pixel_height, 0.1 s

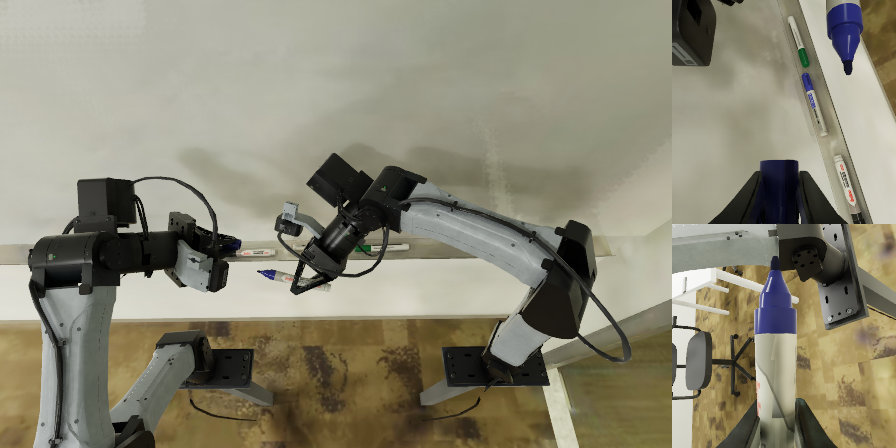R -76 598 224, -66 55 -52, 8 74 67, 16. L -194 562 281, 68 62 38, -21 67 -71, 18. Camera 844, -2 87 49, 100 2 0

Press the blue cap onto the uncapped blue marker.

R298281249499499501484 L229254282501502498482
